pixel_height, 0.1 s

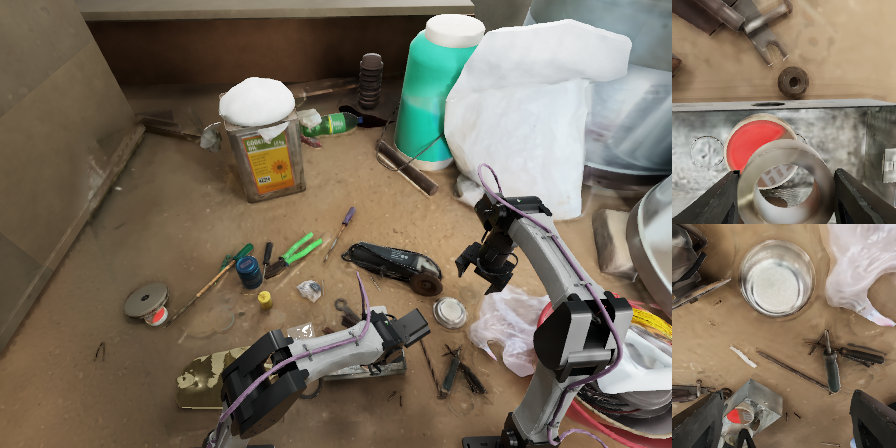R 341 715 411, -8 99 -8, 72 0 -69, 65. L 99 838 288, 3 96 29, 100 -5 7, 46. Camera 916, 0 77 64, 100 1 0

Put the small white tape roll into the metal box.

R475282201500500500499 L374354050498500504494
